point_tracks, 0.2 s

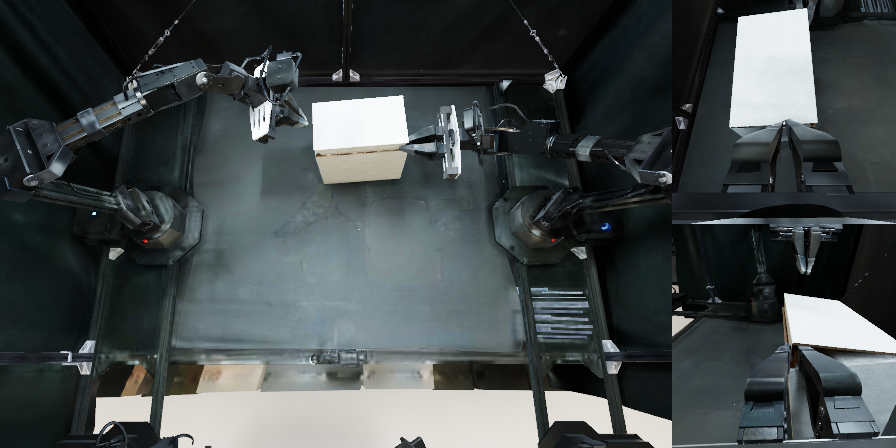R 143 -166 880, -100 3 -1, -3 -97 22, 3. L -70 -210 842, 72 18 67, 3 96 -28, 0. Camera 1022, 0 -30 -95
0: (460.9, 143.6, 0.881)
1: (404.5, 150.4, 0.878)
2: (403.7, 140.4, 0.883)
10: (250.6, 97.2, 0.761)
11: (301.5, 124.3, 0.839)
12: (301.4, 115.5, 0.845)

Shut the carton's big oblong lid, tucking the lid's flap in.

0: (459.5, 147.5, 0.892)
1: (403.7, 154.7, 0.891)
2: (402.9, 146.0, 0.895)
10: (252.0, 96.3, 0.759)
11: (303.1, 123.5, 0.837)
12: (303.1, 114.6, 0.842)
